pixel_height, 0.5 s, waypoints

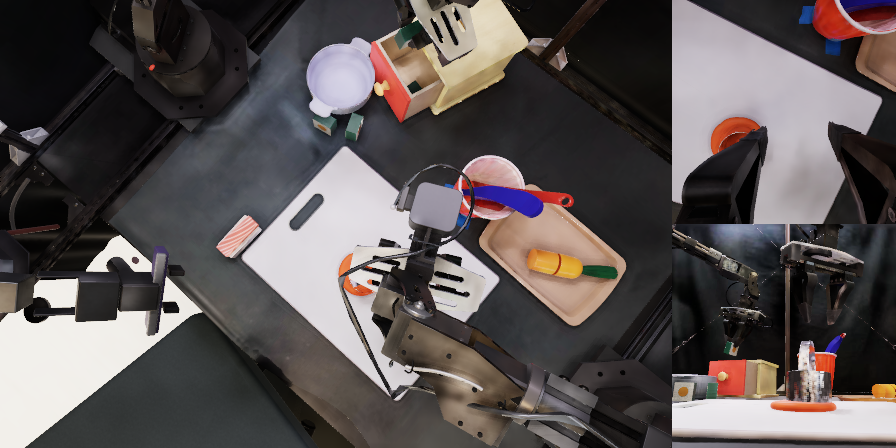R 101 557 28, 21 91 36, 96 -13 -25, 47. L 97 549 352, -7 97 22, -46 -23 86, 20. Camera 705, -2 99 13, 100 2 0

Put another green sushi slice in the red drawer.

R434250114517533508501 L407031154501499501480
